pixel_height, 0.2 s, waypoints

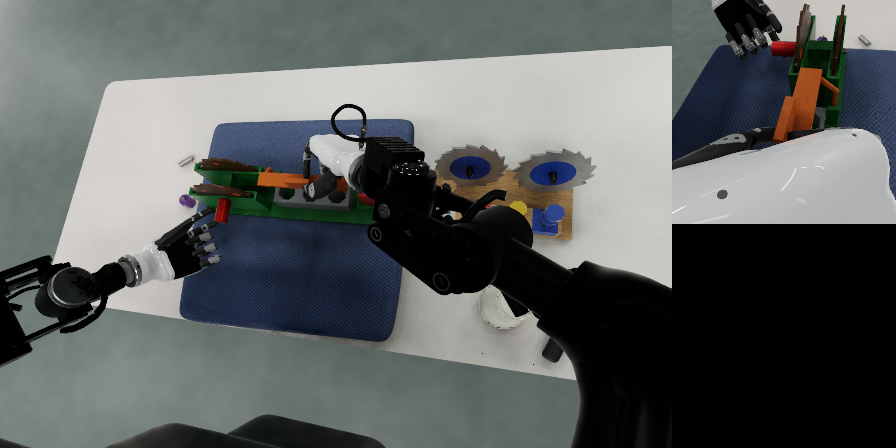R -173 578 228, -81 56 -16, -11 13 99, 7, tips -36 131 218, -31 155 204, -40 120 159, -60 125 150, -80 130 142. L -353 625 196, 61 11 79, -21 98 3, 48, tips 36 113 225, 30 177 207, 41 123 159, 61 128 151, 82 135 145. Camera 745, -20 95 25, 98 20 0

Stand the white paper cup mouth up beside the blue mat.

R306185163499499499493t500500500 L215218118499500500506t500500500i500500500
